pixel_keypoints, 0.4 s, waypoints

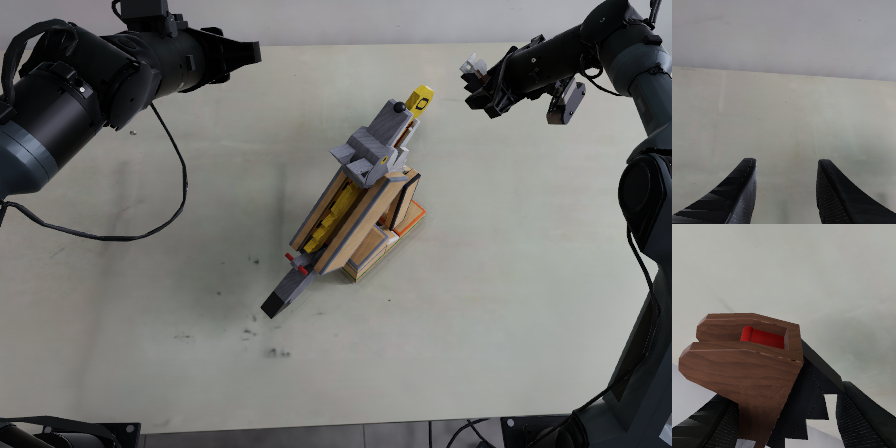R 237 -213 779, -46 7 89, -57 74 -35, 50. L -149 -199 565, 16 -40 90, 98 -2 -18, 35. Camera 717, 2 -44 -90

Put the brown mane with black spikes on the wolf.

R636212407568241390561261405 L330239522395212514347181485
